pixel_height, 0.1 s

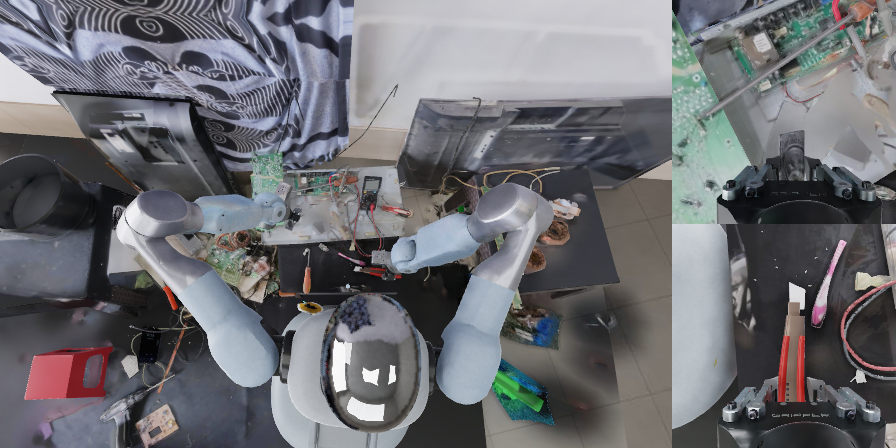R 180 1294 230, -10 99 1, 8 0 100, 31. L -147 1245 432, 15 96 25, 90 -3 -43, 27. Camera 1340, 0 95 31, 100 0 0

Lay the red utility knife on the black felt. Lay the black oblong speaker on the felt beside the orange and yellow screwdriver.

R383272047500500500469 L295215104501500500473
